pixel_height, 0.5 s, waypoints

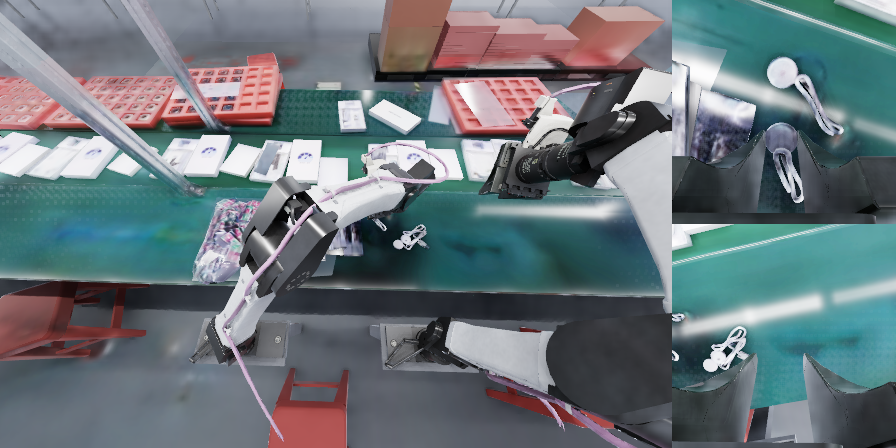R 374 367 270, 13 84 53, 97 0 -24, 42. L 114 524 311, -16 81 56, 96 -1 29, 29. Camera 571, 0 90 45, 100 0 0

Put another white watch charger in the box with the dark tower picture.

R493191204500500500499 L321172105504542501490
